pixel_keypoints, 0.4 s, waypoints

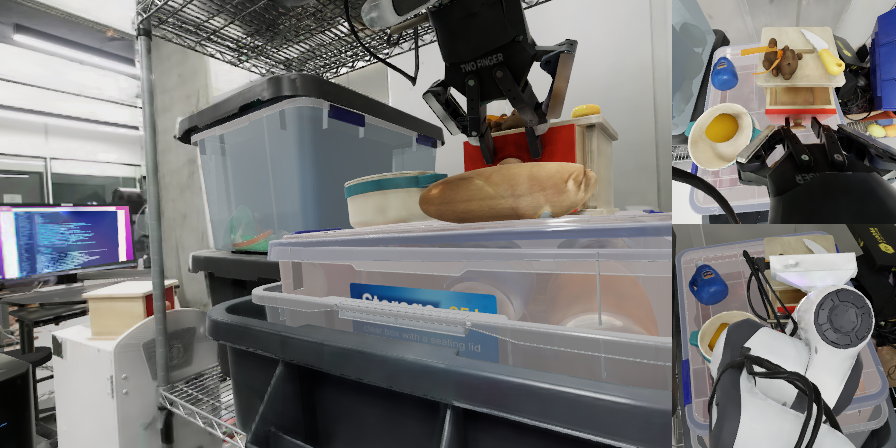R 188 -80 391, 46 75 47, 73 -2 -68, 39. Camera 269, -5 -100 -2

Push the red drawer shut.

R658241575660400556712389570
